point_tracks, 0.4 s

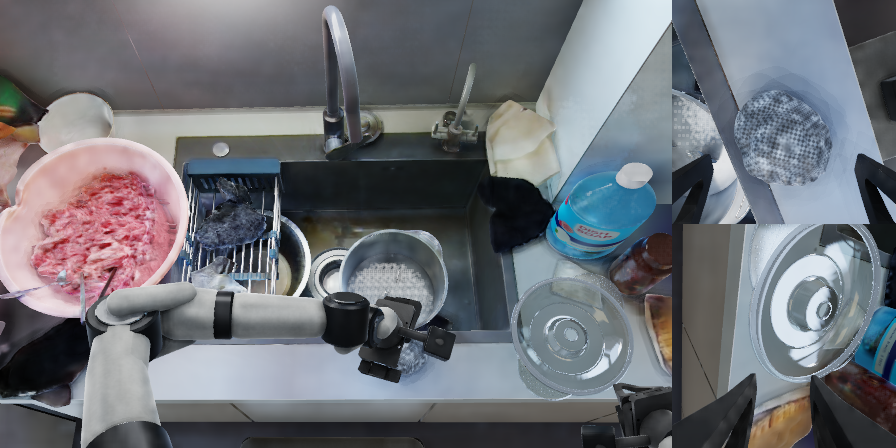R 435 265 928, -10 -18 98, -19 -96 -20, 33. L 109 214 1040, 34 50 80, -34 85 -39, 89. Camera 1287, -2 -41 -91
0: (673.3, 440.1, 0.811)
1: (624.2, 414.4, 0.933)
2: (620.9, 382.5, 0.923)
10: (380.9, 323.9, 0.944)
11: (390.6, 380.7, 1.018)
12: (409.8, 320.6, 1.061)

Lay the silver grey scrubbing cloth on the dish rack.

0: (673.2, 439.9, 0.811)
1: (624.2, 414.5, 0.934)
2: (620.8, 382.0, 0.923)
10: (386.1, 329.9, 0.961)
11: (395.7, 385.1, 1.036)
12: (415.2, 325.4, 1.077)
